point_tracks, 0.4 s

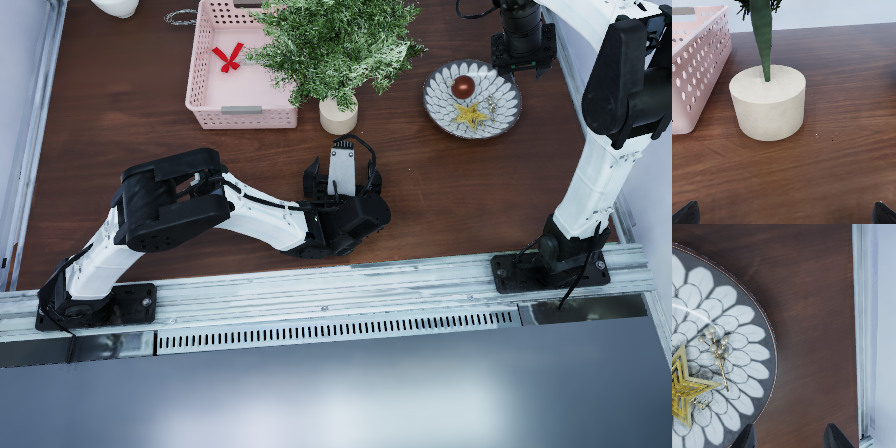R 347 -272 891, 37 34 86, 93 -5 -38, 36. L 15 -113 923, 7 -78 62, 100 7 -3, 94. Camera 843, -1 -39 -92
0: (522.4, 30.5, 0.787)
1: (508.8, 77.9, 0.901)
2: (541.5, 73.0, 0.880)
10: (340.1, 213.0, 0.849)
11: (374.0, 166.2, 0.922)
12: (314.2, 162.4, 0.924)

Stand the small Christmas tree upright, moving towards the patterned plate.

done
